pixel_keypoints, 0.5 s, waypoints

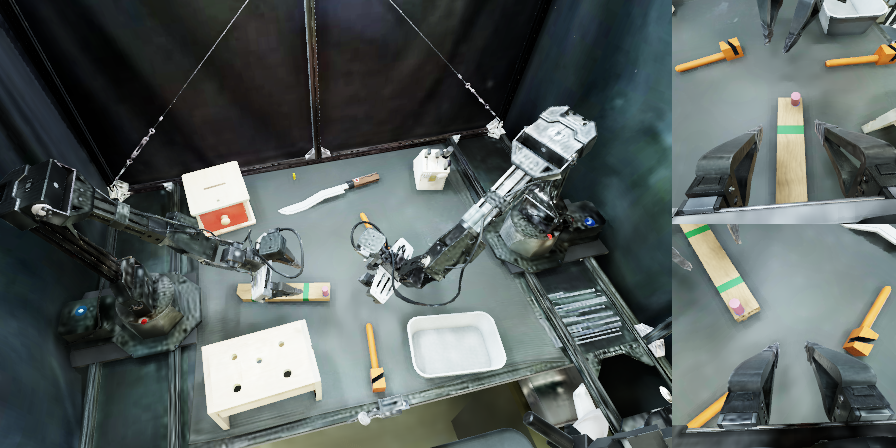R 68 116 969, -55 14 83, 51 -73 46, 29. L -89 126 955, 80 32 50, 5 81 -59, 60. Camera 905, -1 -61 -79

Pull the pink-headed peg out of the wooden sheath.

R551600489507603480516583479 L423571527467617521469572521
